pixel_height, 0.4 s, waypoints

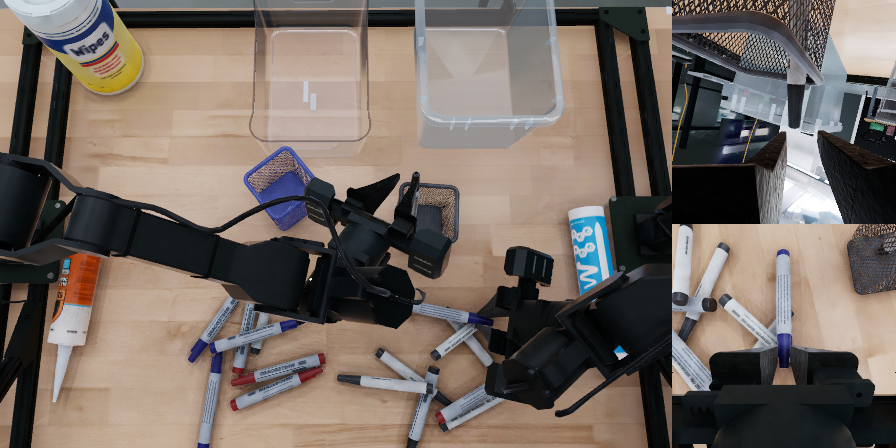R 202 733 29, -38 92 8, 23 1 97, 12. L 85 632 191, 53 28 80, -84 25 48, 21. Camera 773, 0 98 22, 100 0 0

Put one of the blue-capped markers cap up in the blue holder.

R503315128492520504488 L369226129448502462506
